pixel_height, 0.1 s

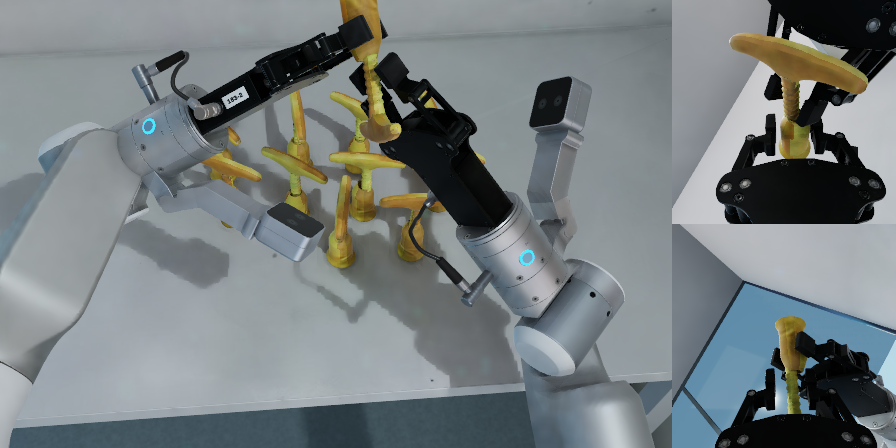R 38 478 413, -61 -67 41, -48 73 48, 27. L 20 459 438, 83 -54 13, 32 66 68, 29. Camera 870, 1 85 52, 100 -1 0

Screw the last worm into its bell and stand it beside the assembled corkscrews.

R384081390500499500501 L356033413500500500471
